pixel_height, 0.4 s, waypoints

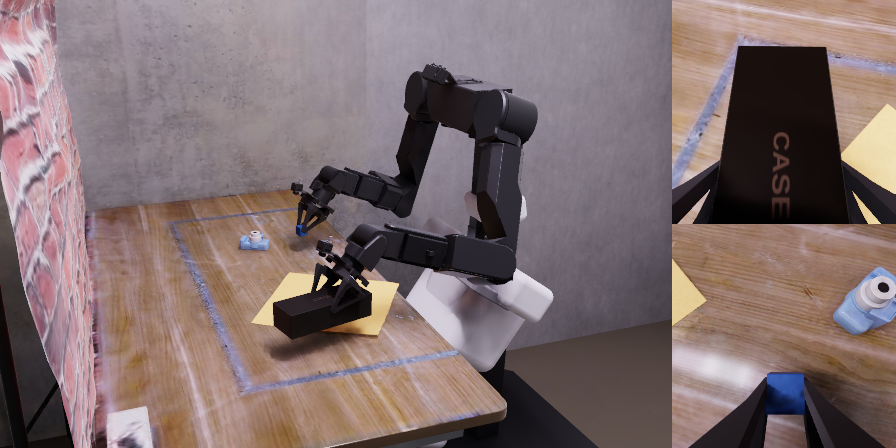R -97 715 1931, -51 79 -34, -56 -1 83, 25. L -25 692 1405, -59 69 -41, -55 1 83, 79. Camera 791, 0 34 94, 100 0 0

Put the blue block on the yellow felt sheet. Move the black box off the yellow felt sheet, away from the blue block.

R305249062501472496475 L324325085502500500459
